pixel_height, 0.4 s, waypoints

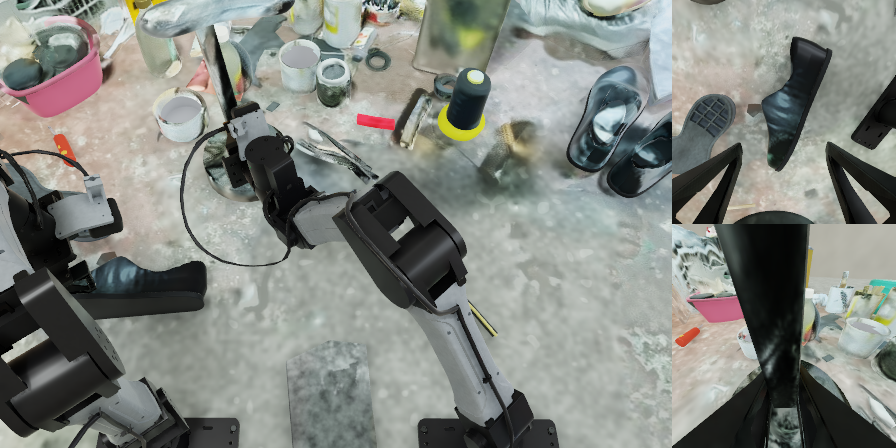R -160 784 606, -47 20 86, 87 -1 48, 25. L -351 726 340, 18 98 9, 47 -1 -88, 89. Camera 881, 1 88 48, 100 -1 0

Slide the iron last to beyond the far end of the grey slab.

R228143138502484508475 L078259156499500500501
